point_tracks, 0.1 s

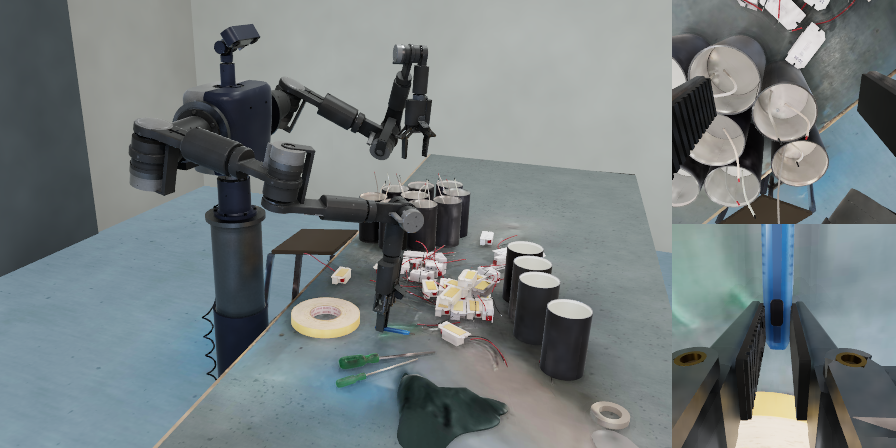R 122 267 1719, -9 92 39, -47 30 -83, 13. L 261 -223 2156, -4 94 34, -88 13 -46, 74. Camera 885, 0 -94 -34
0: (387.3, 284.5, 1.673)
1: (384.4, 321.5, 1.733)
2: (379.2, 326.9, 1.706)
10: (417.2, 121.4, 2.116)
11: (402.6, 158.2, 2.135)
12: (425.7, 156.0, 2.178)

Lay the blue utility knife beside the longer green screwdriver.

0: (387.7, 284.4, 1.674)
1: (384.1, 321.9, 1.732)
2: (380.1, 326.1, 1.710)
